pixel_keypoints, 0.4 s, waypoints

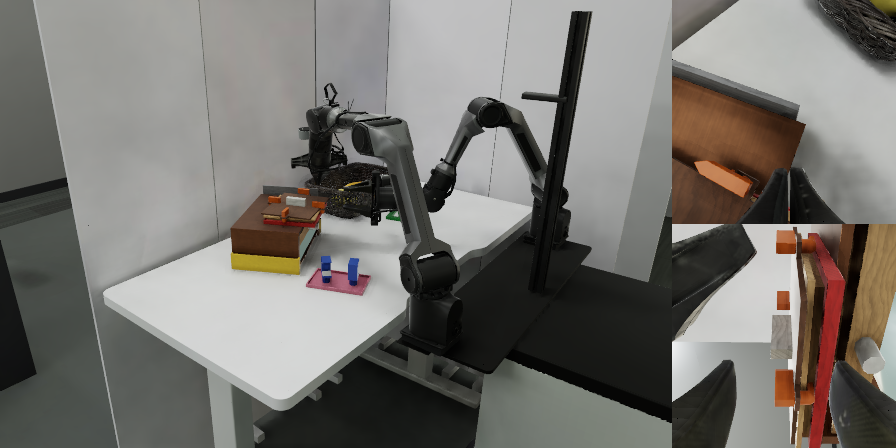R 30 -67 1436, -100 -1 1, -1 92 39, 45. L -49 -119 1472, -7 58 81, 99 -8 15, 0. Camera 636, 1 -92 -38

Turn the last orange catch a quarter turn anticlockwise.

R558462500512442499511481501 L481402506482447506475448506
